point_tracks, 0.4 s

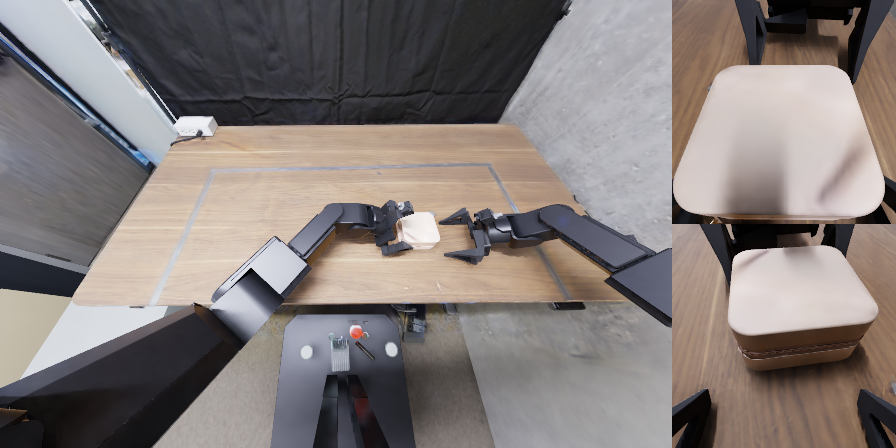R 317 40 542, -86 15 49, 13 -86 50, 100. L 202 23 548, 88 21 42, 2 87 -49, 99. Base. Camera 507, 0 -50 -87
0: (499.1, 232.4, 0.484)
1: (449.3, 257.4, 0.512)
2: (442.6, 220.3, 0.572)
10: (372.2, 223.0, 0.498)
11: (409.6, 251.0, 0.519)
12: (401.5, 214.4, 0.577)
base: (0.000, 0.000, 0.000)

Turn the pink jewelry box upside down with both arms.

0: (498.6, 231.9, 0.484)
1: (448.9, 257.1, 0.512)
2: (442.2, 219.8, 0.572)
10: (371.9, 222.2, 0.501)
11: (408.7, 248.9, 0.524)
12: (401.5, 215.5, 0.578)
